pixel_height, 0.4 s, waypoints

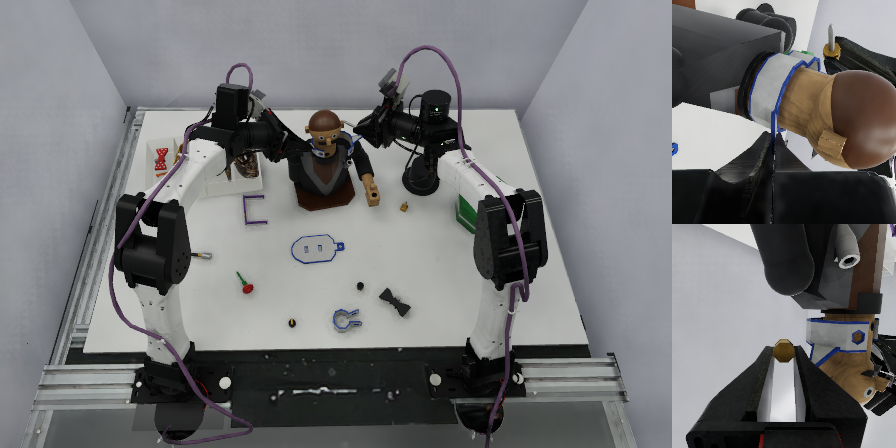R 75 748 694, -84 17 52, -53 0 -85, 17. L -48 757 639, 75 47 46, 42 -88 22, 3. Camera 962, 2 87 50, 100 -3 0

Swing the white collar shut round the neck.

R360128210499510500483 L307146206500492499497
